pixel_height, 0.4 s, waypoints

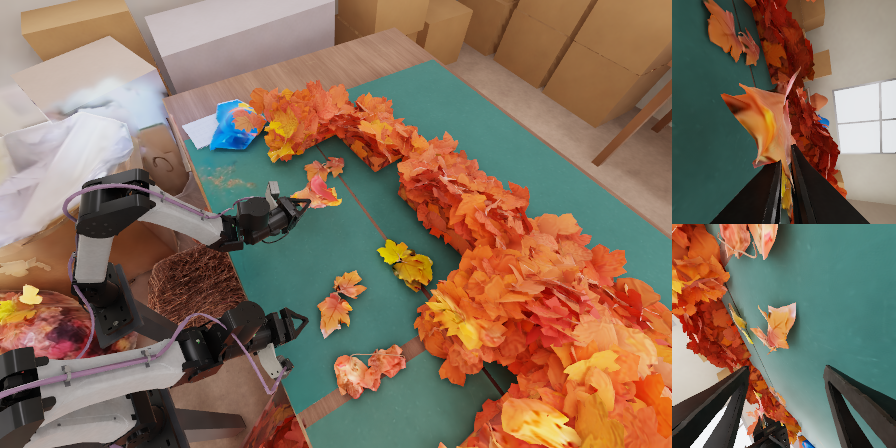R -103 748 194, 64 67 37, -69 72 -11, 70. L -87 713 524, 70 23 67, 35 -94 -4, 8. Camera 838, 0 84 54, 100 0 0

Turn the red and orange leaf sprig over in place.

R294326089500500500501 L307203125538511536497
